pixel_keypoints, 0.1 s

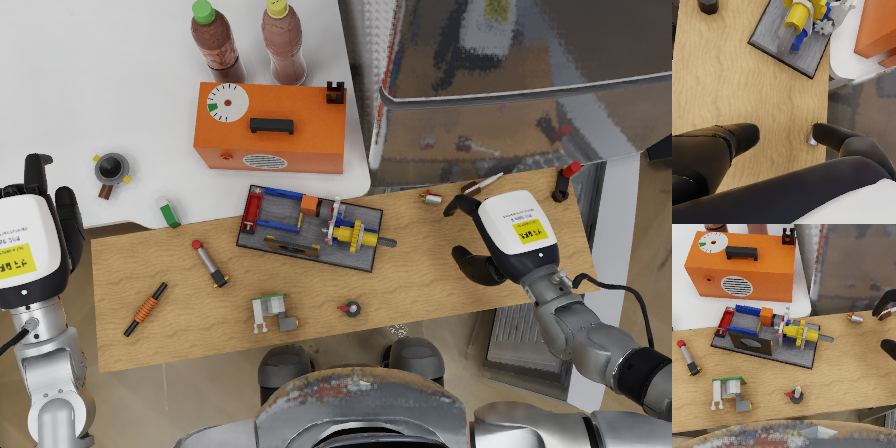R 183 13 792, -50 2 86, -21 -97 -10, 47, tips -19 92 192, -20 153 199, -18 100 111, -38 101 107, -57 106 101. L -343 -56 629, -4 -67 74, -13 -74 -67, 33, tips 10 98 191, 12 147 196, 12 102 112, 31 108 109, 49 113 101. Camera 891, 0 -21 -98

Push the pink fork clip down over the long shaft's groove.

R691499497646540509631466509t500499500i500502500m500500500r500500500l500500500 L180534500210402496233460503t500501500i500499500
